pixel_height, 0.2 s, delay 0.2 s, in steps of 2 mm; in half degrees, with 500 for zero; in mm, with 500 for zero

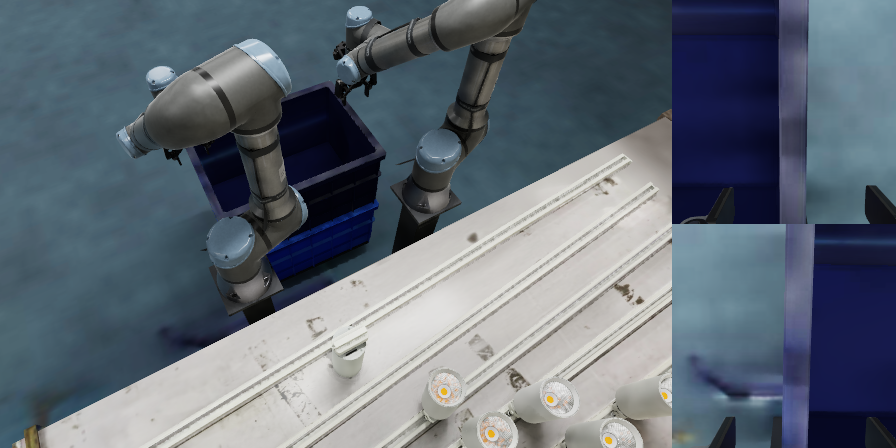R -447 1033 896, -1 100 0, 88 0 47, 87. L 68 1035 1165, 1 100 0, 88 0 47, 88. Camera 1803, 0 85 53, 100 0 0

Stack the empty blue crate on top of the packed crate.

R194157389499500500501 L355098388500500500500
